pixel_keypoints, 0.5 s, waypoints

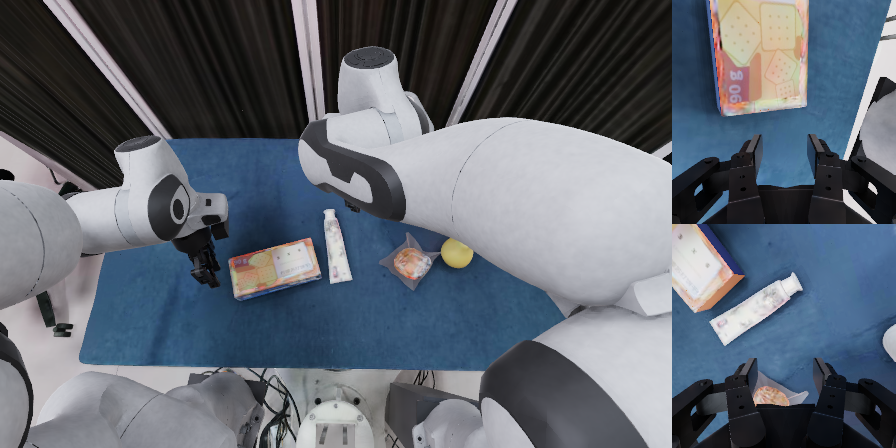R 53 -61 774, 2 52 86, 37 -80 47, 50. L -270 108 788, 13 72 68, 23 65 -72, 40. Camera 863, -2 -36 -93

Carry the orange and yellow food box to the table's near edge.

R483469526492537515488501518 L357517500
